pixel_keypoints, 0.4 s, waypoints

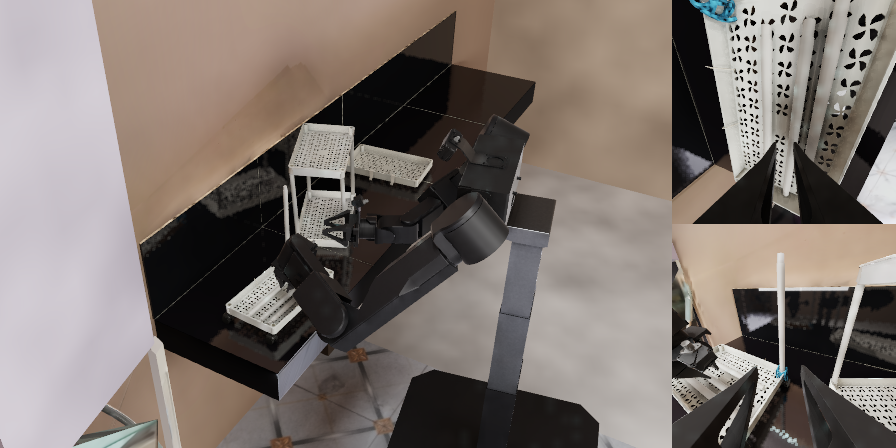R -25 9 2139, -100 -3 7, 8 -56 82, 47. L -135 170 2059, -27 64 72, 82 54 -17, 18. Base. Camera 1380, 0 -83 -56

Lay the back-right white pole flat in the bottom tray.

R522503500478513498480491502 L455551500453586508443579505 B500500500
